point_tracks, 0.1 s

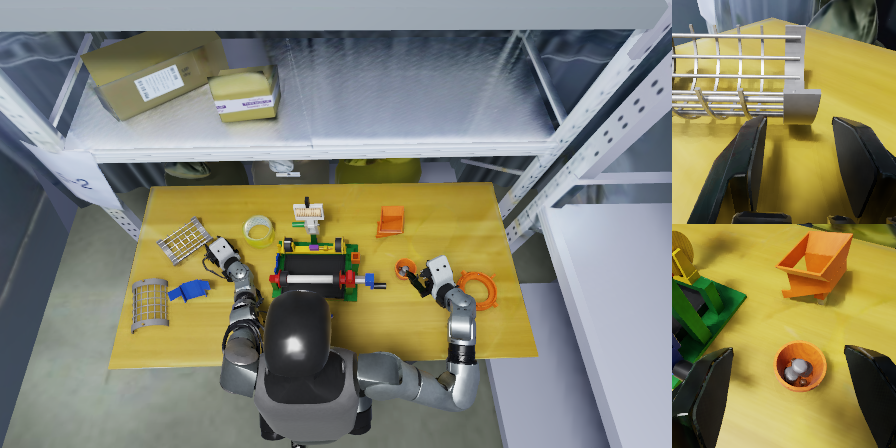R 224 119 1002, -40 -44 80, 90 -36 25, 62. L -387 58 1182, -66 -57 50, 75 -58 32, 38. Camera 1116, 2 -46 -89
0: (448.5, 295.0, 0.906)
1: (406.7, 274.4, 0.992)
2: (432.3, 262.4, 1.013)
10: (233.2, 266.0, 1.122)
11: (221.2, 236.9, 1.191)
12: (205.6, 247.8, 1.172)

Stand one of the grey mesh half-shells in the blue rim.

0: (448.5, 294.9, 0.906)
1: (406.5, 274.4, 0.992)
2: (432.5, 262.3, 1.013)
10: (232.9, 265.3, 1.121)
11: (220.7, 236.3, 1.190)
12: (205.1, 247.3, 1.171)
